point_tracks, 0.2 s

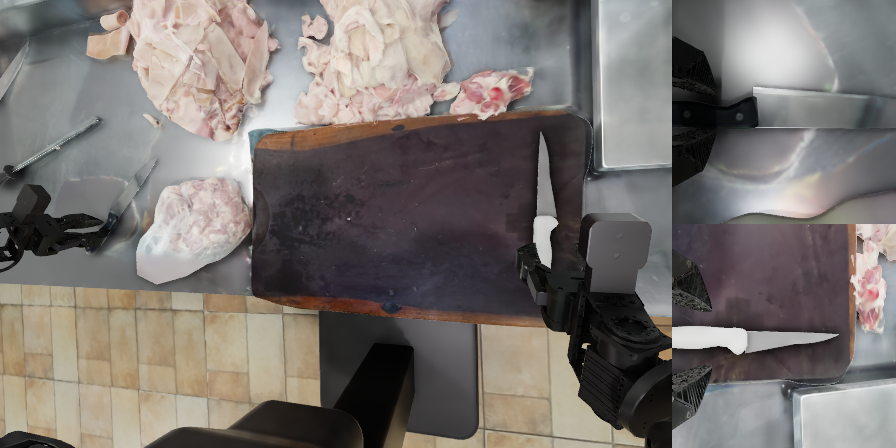R 324 36 556, 28 -39 88, 96 1 -30, 51. L -593 11 954, 37 -9 92, 72 65 -22, 31. Camera 750, -30 1 -95
0: (578.2, 292.7, 0.451)
1: (528.1, 247.9, 0.567)
2: (582.2, 249.2, 0.546)
10: (52.7, 233.7, 0.843)
11: (109.0, 234.7, 0.949)
12: (97.2, 221.6, 0.960)

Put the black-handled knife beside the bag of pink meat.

0: (578.4, 292.9, 0.451)
1: (527.7, 248.0, 0.567)
2: (582.7, 249.3, 0.546)
10: (53.1, 234.0, 0.844)
11: (111.5, 237.7, 0.948)
12: (94.8, 219.2, 0.963)
